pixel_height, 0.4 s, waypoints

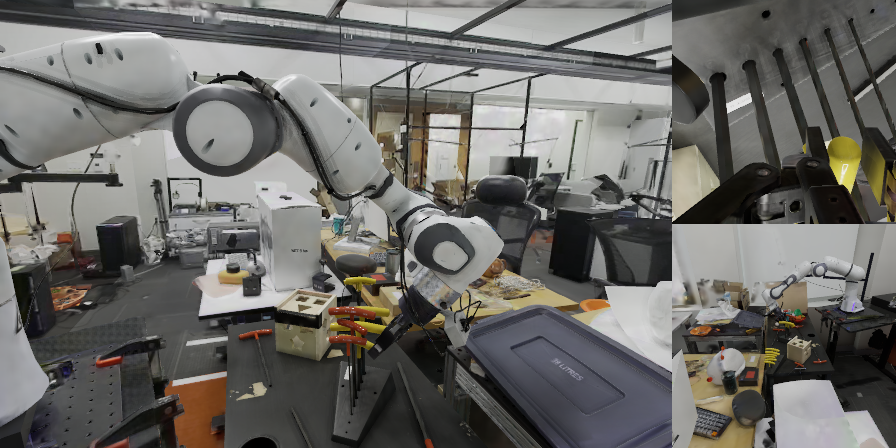R 88 408 630, -58 80 11, -46 -22 -86, 21. Camera 562, 0 20 98, 100 0 0

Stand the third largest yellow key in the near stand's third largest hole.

R392332200496498492499
